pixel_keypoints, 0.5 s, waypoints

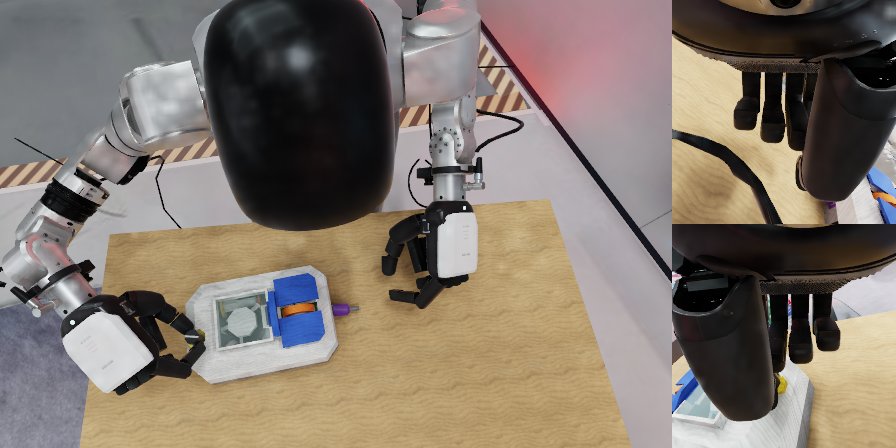R -216 174 617, 52 8 85, 52 76 -39, 18, tips 4 94 210, -9 160 199, -14 78 131, -32 80 122, -51 87 115. L 92 93 661, -84 39 37, -23 -89 40, 23, tips -58 -100 196, -70 -166 185, -50 -79 119, -66 -79 108, -83 -84 96. Camera 895, 0 -40 -92

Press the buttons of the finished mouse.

R277693497353663493357680504t500499500i500500500m500500500r500500500 L627546500552564502561607498t500500500i500500500r500500500l500500500
